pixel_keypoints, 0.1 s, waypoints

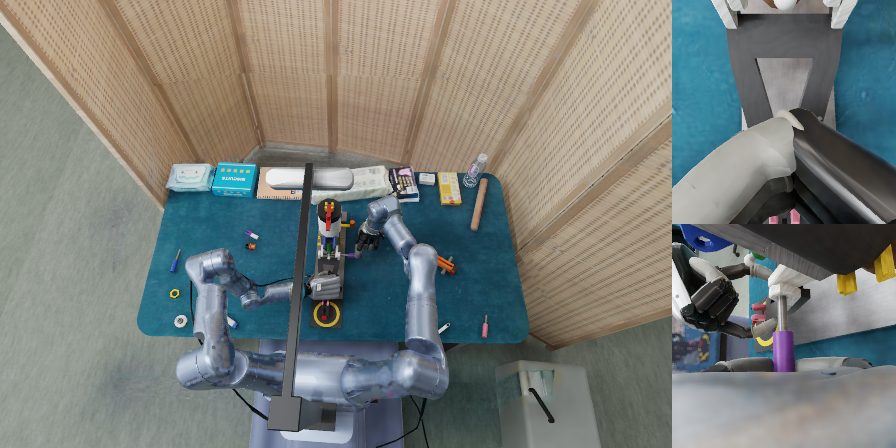R 71 112 1302, -53 82 20, 6 -20 98, 16, tips -8 104 113, -23 116 143, -29 85 92, -45 83 82, -60 78 70. L -32 209 1309, 1 4 100, 100 8 -1, 56, tips -1 85 126, 15 131 146, 19 65 66, 34 65 59, 50 71 53. Camera 1322, 0 -46 -89

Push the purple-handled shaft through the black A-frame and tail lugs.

R538506504519549506519546495t500500500i500499500 L490595500496589500487588500t500500500i500500500m500500500l500500500
